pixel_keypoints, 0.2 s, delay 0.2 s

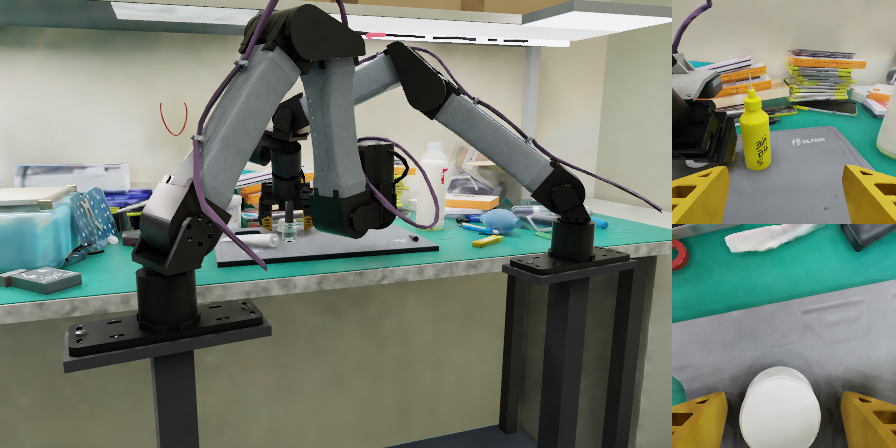R -99 1 1100, -4 75 65, 100 -2 9, 61. L 41 -58 970, -12 -21 97, 99 -3 11, 61. Camera 238, -1 -98 -19

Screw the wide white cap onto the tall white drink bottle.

R451431500440501501465501499 L540470521557453516509454523
